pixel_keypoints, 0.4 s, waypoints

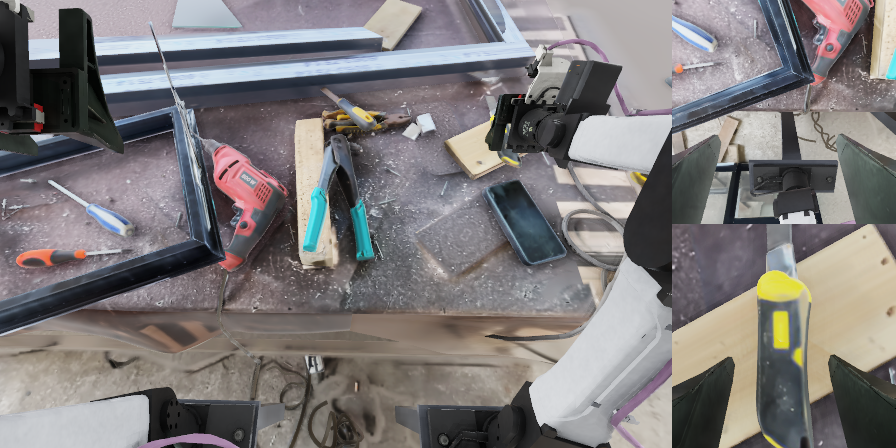R 350 -180 682, 0 -42 91, 100 0 1, 70. L -267 -85 333, 3 0 100, 100 -2 -3, 87. Camera 570, -1 -46 -89

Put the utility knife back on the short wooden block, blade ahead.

R740352317675328342723327338 L110303499
